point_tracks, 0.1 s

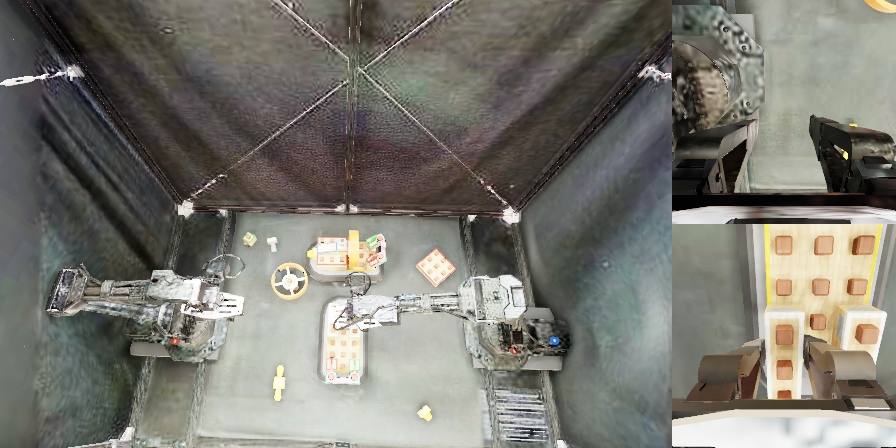R 56 301 1123, -1 44 90, -100 -4 1, 32. L -305 251 1024, 1 45 89, 100 3 -2, 44. Camera 1228, 0 -44 -90
0: (357.3, 316.2, 1.016)
1: (363.6, 325.6, 1.123)
2: (346.2, 324.9, 1.124)
10: (209.6, 305.4, 0.917)
11: (235.0, 317.1, 1.023)
12: (211.4, 316.4, 1.024)

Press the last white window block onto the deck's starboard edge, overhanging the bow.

0: (358.1, 316.4, 1.016)
1: (366.6, 325.9, 1.123)
2: (344.8, 325.0, 1.124)
10: (209.6, 305.4, 0.916)
11: (235.2, 317.1, 1.023)
12: (211.2, 316.4, 1.024)
